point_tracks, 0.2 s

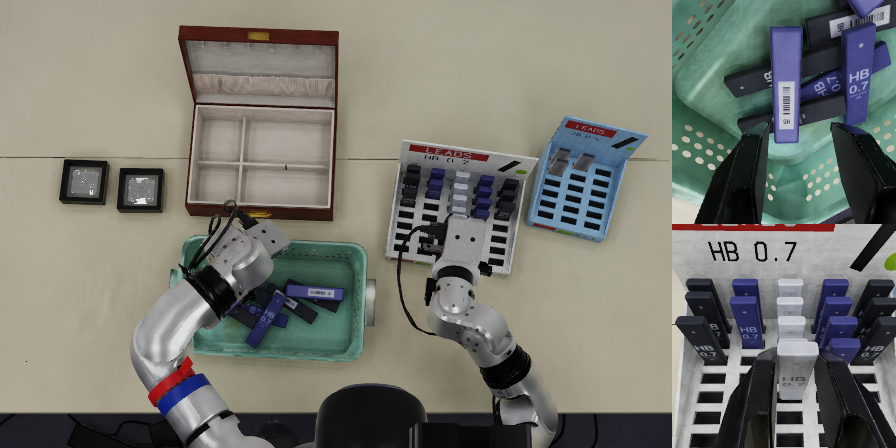R 175 -4 1302, 14 -73 67, 99 15 -5, 19. L -140 95 1321, 0 37 93, 68 68 -27, 34. Camera 1367, 0 -28 -96
0: (454.3, 286.7, 1.222)
1: (445.0, 219.3, 1.303)
2: (472.4, 223.3, 1.301)
10: (230.1, 262.5, 1.210)
11: (251.3, 302.9, 1.314)
12: (227.0, 276.6, 1.328)

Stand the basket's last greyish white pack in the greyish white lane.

0: (454.1, 286.8, 1.223)
1: (449.7, 220.1, 1.303)
2: (467.8, 222.8, 1.302)
10: (227.2, 262.0, 1.210)
11: (246.5, 302.3, 1.315)
12: (222.2, 276.4, 1.328)
